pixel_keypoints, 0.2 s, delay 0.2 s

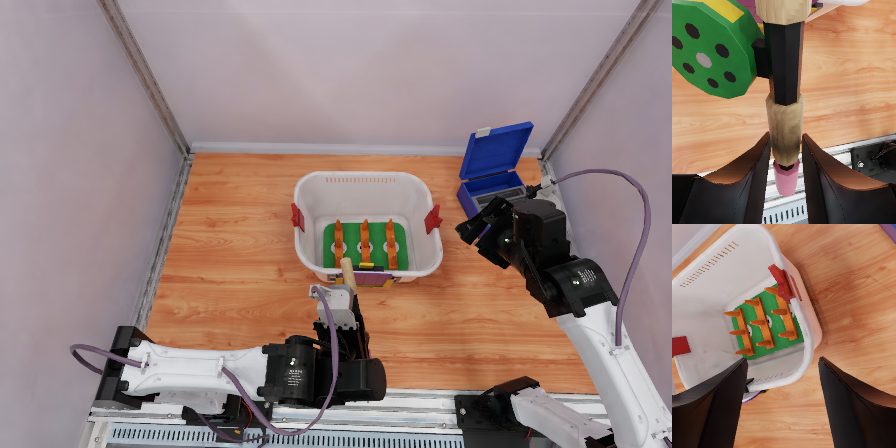R 275 21 776, -9 -38 92, 81 51 29, 57. L 44 214 746, 35 -34 87, 92 -6 -39, 24. Camera 970, -1 -51 -86

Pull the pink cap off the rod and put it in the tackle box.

R644545491606482486629523496 L500707496523626482515629475
